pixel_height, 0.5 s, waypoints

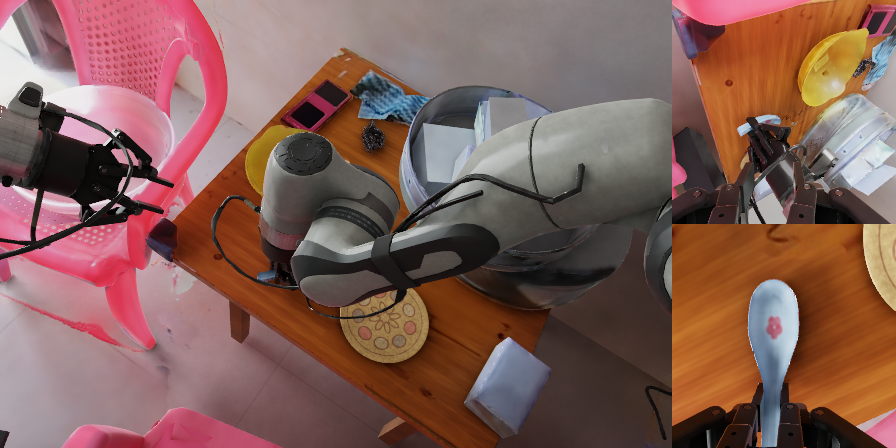R 33 840 376, -1 100 -1, 49 -1 -87, 16. L -153 662 408, 80 59 12, 32 -58 75, 37. Camera 864, 14 86 50, 99 -16 0

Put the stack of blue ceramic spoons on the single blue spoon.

R280268047500500500484 L159195202500502501501
